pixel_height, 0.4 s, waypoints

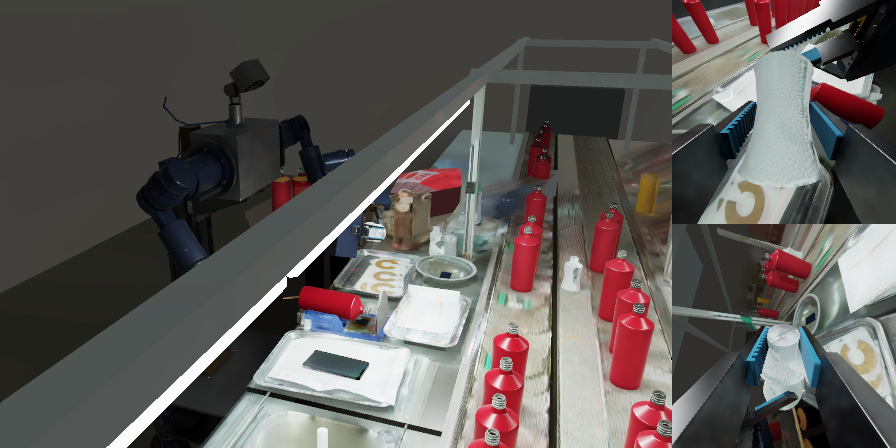R 131 645 1681, 84 28 46, -13 93 -33, 27. L 118 659 1743, 21 58 -79, -97 0 -26, 48. Camera 881, 0 34 94, 100 0 0

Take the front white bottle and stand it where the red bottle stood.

R379233237500500500485 L373231222500500500488
